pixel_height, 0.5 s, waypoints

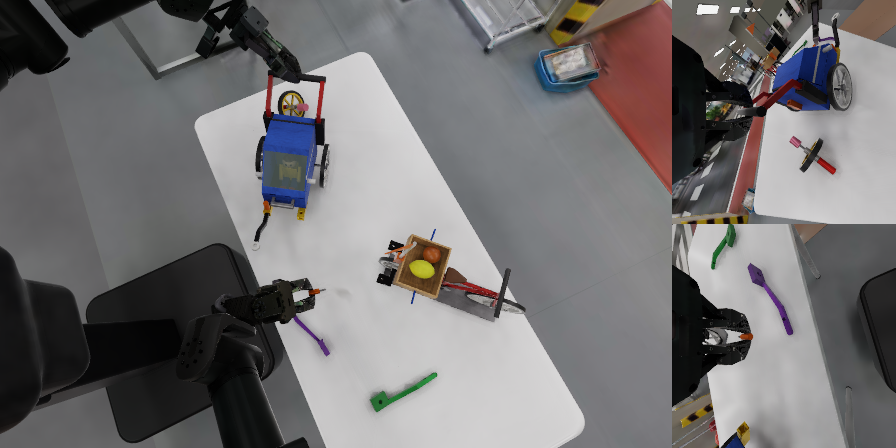R -63 843 36, 45 87 18, -22 -8 97, 13. L -93 684 533, 69 59 -41, 12 47 87, 16. Camera 899, 0 97 24, 100 0 0

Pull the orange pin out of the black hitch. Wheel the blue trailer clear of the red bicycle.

R311293031493492495487 L298077216500500500484
